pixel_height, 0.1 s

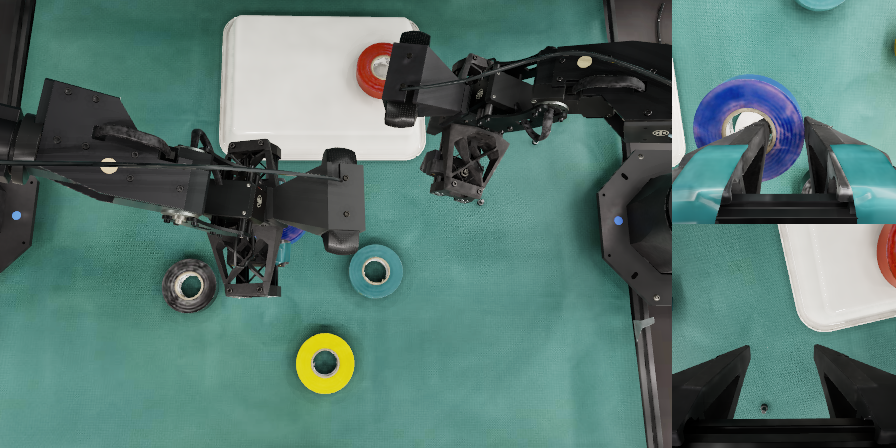R 135 570 205, -28 96 7, 21 -1 98, 40. L -46 562 97, 25 97 0, 2 0 -100, 24. Camera 678, 3 98 19, 100 -3 0

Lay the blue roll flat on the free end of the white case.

R437176102500489497501 L267210118500494500484
